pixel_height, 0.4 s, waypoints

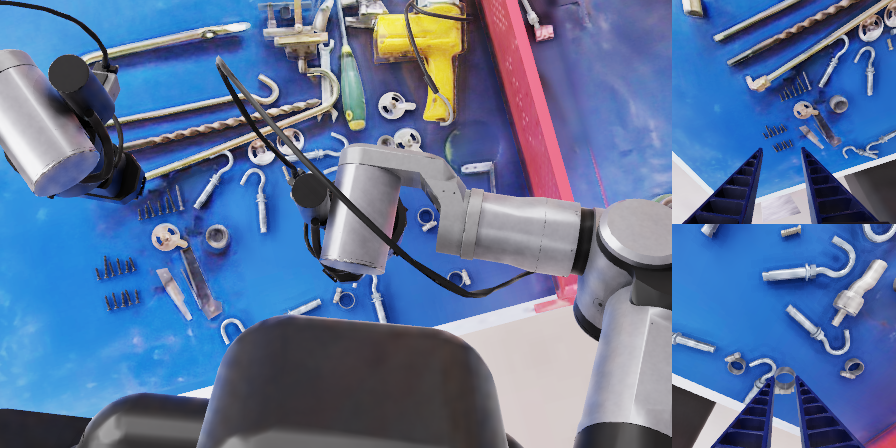R 44 1100 132, 0 100 0, 66 0 76, 22. L -273 992 190, 0 100 0, 99 0 -17, 40. Camera 1162, 0 99 15, 100 0 0

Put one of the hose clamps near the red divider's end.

R442248061500500501478 L110193170500500500499
